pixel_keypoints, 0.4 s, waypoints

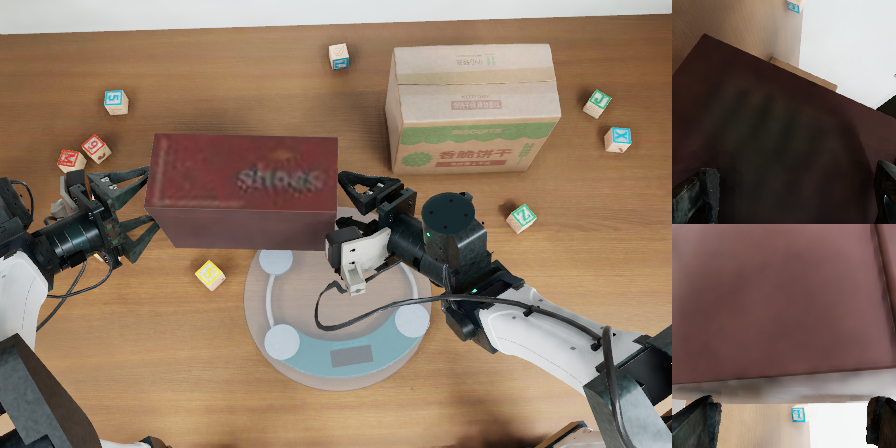R 14 -29 806, -73 -45 52, 2 -77 -64, 67. L -245 -36 798, 72 -46 52, 0 -75 -66, 68. Camera 895, 0 -36 -93

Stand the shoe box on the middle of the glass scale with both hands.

R646618450553603440556526429 L294615464381515434393592445
